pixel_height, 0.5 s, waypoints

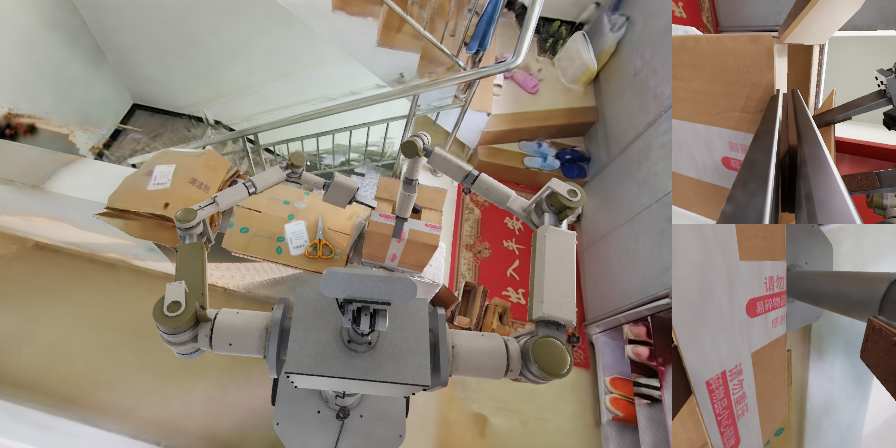R 224 1069 574, -11 89 -45, -21 -47 -86, 84. L 152 1100 679, 93 29 -22, 28 -96 -7, 0. Camera 1360, 2 88 48, 100 -2 0

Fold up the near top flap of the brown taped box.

R397233328500499500500
